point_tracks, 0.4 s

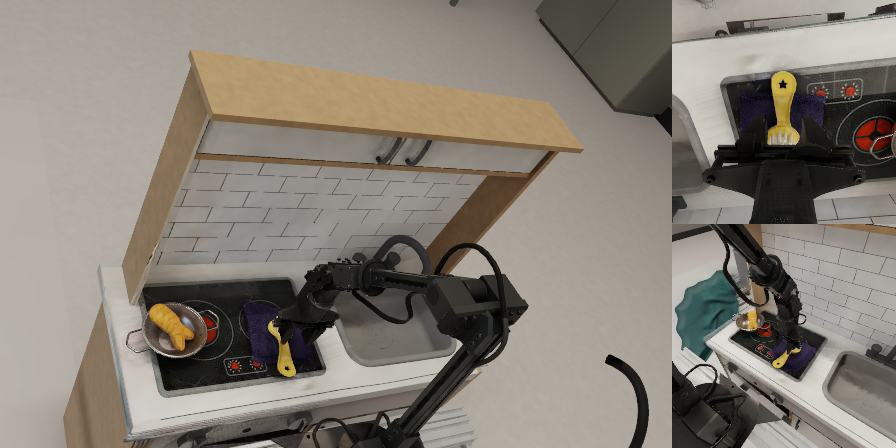R -61 170 1011, -42 64 64, -87 -9 -48, 35. Camera 912, 42 -63 -65
0: (328.8, 289.9, 0.933)
1: (312.1, 334.9, 1.024)
2: (279.8, 334.6, 0.997)

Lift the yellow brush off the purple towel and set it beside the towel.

0: (320.9, 299.2, 0.951)
1: (305.2, 342.3, 1.042)
2: (273.2, 342.5, 1.015)
